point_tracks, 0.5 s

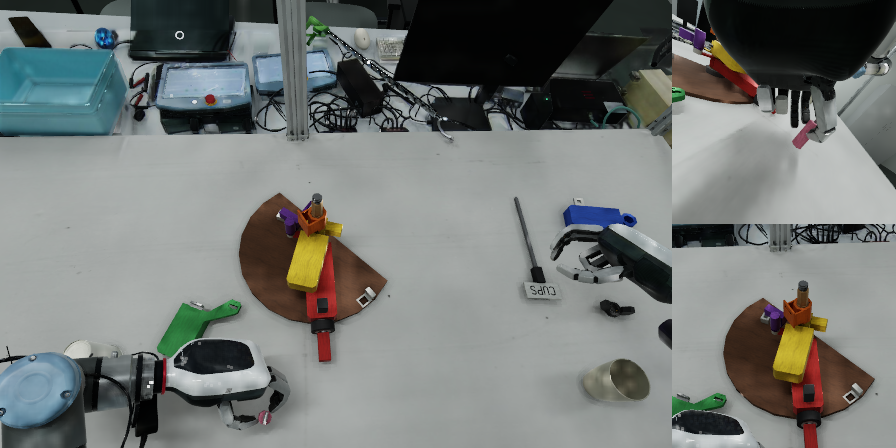R 428 64 705, -98 -2 18, 14 -71 69, 38, tips -29 109 192, -30 162 193, -52 159 185, -19 106 114, -62 116 85. L -131 343 670, 50 86 -2, -80 46 -38, 21, tips -66 -109 174, -63 -151 176, -84 -159 173, -37 -102 119, -79 -117 77. Camera 844, 5 -50 -86
0: (632.9, 260.2, 0.684)
1: (566.1, 269.9, 0.685)
2: (557.5, 246.2, 0.725)
3: (-0.029, 0.109, 0.192)
4: (-0.030, 0.162, 0.193)
5: (-0.052, 0.159, 0.185)
6: (-0.019, 0.106, 0.114)
7: (-0.062, 0.116, 0.085)
10: (230.3, 356.1, 0.672)
11: (253.4, 421.5, 0.662)
12: (273.2, 406.7, 0.678)
13: (-0.066, -0.109, 0.174)
14: (-0.063, -0.151, 0.176)
15: (-0.084, -0.159, 0.173)
16: (-0.037, -0.102, 0.119)
17: (-0.079, -0.117, 0.077)

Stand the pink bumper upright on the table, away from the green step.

0: (632.9, 260.4, 0.684)
1: (566.2, 270.4, 0.684)
2: (557.4, 246.0, 0.726)
4: (-0.030, 0.161, 0.192)
6: (-0.018, 0.106, 0.114)
10: (235.8, 358.7, 0.689)
11: (261.3, 422.4, 0.668)
12: (271.3, 415.7, 0.675)
